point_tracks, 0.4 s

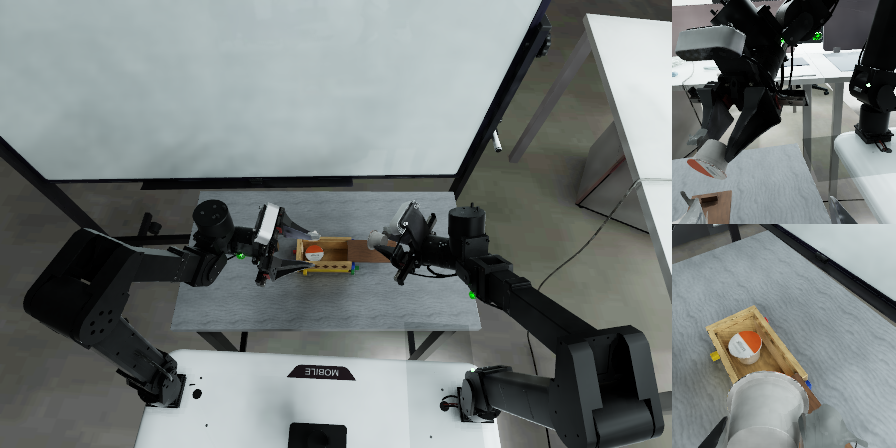R 99 38 788, -79 -14 60, 51 -69 51, 30. L -50 51 724, 99 13 -6, -14 85 -52, 58. Camera 817, 1 -51 -86
0: (438.0, 252.8, 0.715)
1: (378.1, 251.1, 0.775)
2: (388.9, 233.8, 0.800)
10: (248.8, 242.4, 0.730)
11: (306.3, 268.8, 0.703)
12: (313.3, 233.0, 0.744)

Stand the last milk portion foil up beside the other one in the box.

0: (425.0, 261.4, 0.712)
1: (360.6, 259.5, 0.732)
2: (366.5, 240.3, 0.757)
10: (248.8, 242.6, 0.730)
11: (306.2, 269.2, 0.703)
12: (313.2, 233.0, 0.744)
